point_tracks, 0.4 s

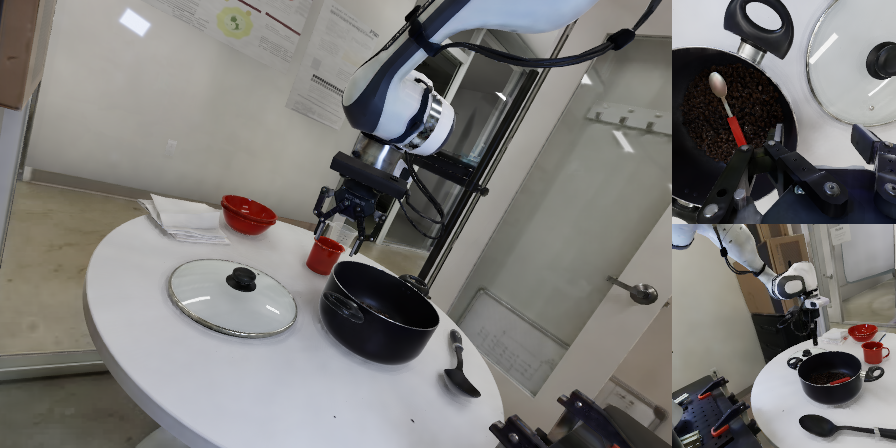R -3 42 696, -41 89 21, -90 -43 9, 72. Camera 369, 40 -88 -24
0: (360.1, 190.5, 0.670)
1: (355.5, 255.5, 0.692)
2: (314.0, 235.2, 0.700)

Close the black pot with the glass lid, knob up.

0: (327.9, 182.0, 0.648)
1: (324.3, 249.8, 0.667)
2: (283.2, 228.2, 0.685)
